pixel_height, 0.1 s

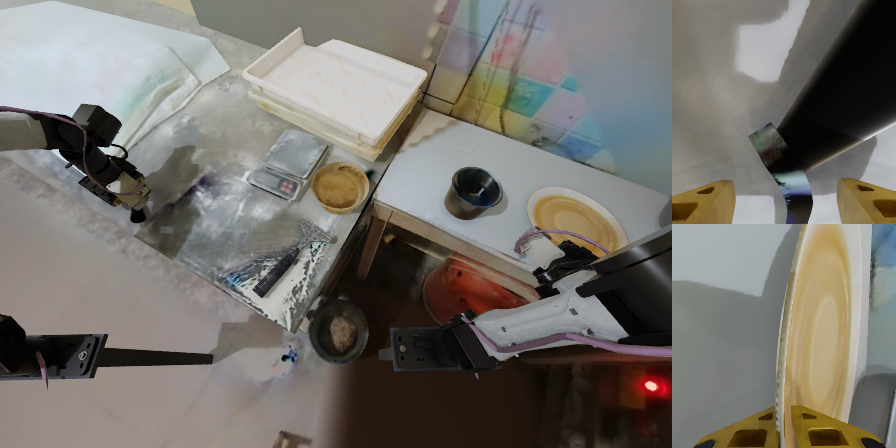R 521 582 230, 51 52 68, 38 -85 37, 3. L -545 596 399, -16 98 10, -50 1 -86, 47. Camera 615, 0 89 46, 100 0 0

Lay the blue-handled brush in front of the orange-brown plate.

R572244063511499490497 L128193017500500500499
